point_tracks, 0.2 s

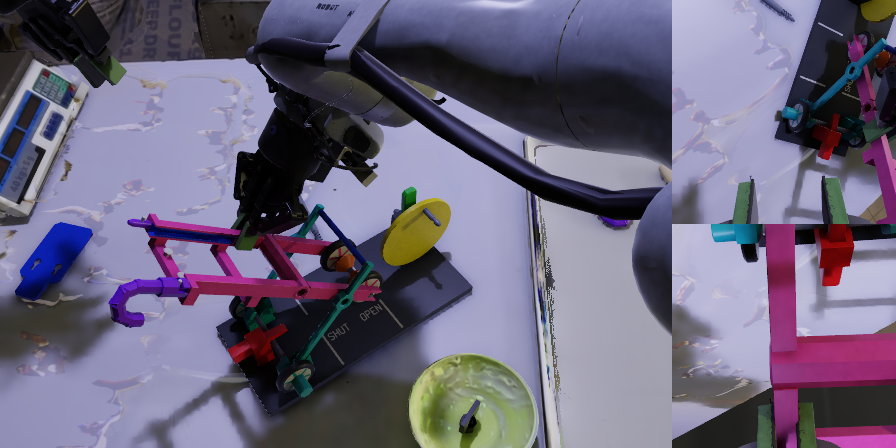R -112 15 828, -47 79 39, 53 61 -59, 12. L -272 -179 802, 52 60 60, 71 9 -70, 36. Camera 846, -9 -62 -78
0: (287.9, 154.4, 0.781)
1: (238.0, 228.0, 0.838)
2: (250.0, 244.6, 0.819)
10: (23.9, -10.6, 0.730)
11: (116.6, 70.4, 0.783)
12: (94.2, 73.7, 0.822)

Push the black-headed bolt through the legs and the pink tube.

0: (313.7, 164.7, 0.812)
1: (265.3, 237.5, 0.865)
2: (273.2, 247.8, 0.854)
10: (23.7, -10.4, 0.730)
11: (116.7, 70.3, 0.783)
12: (94.4, 73.7, 0.822)
